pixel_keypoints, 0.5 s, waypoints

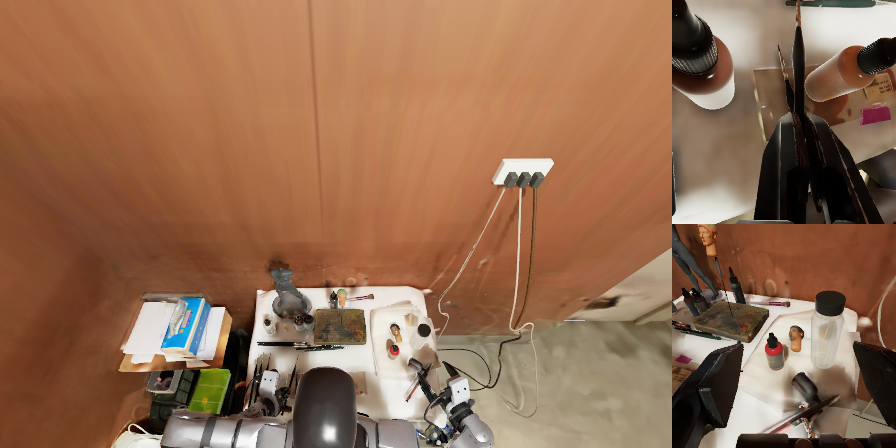R 275 415 831, -36 -52 77, 93 -24 28, 80. L -151 518 916, 40 4 92, 92 -8 -39, 4. Camera 1087, 0 -65 -76

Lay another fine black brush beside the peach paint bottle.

R626782500581728500611708500 L437787507455754516452754509
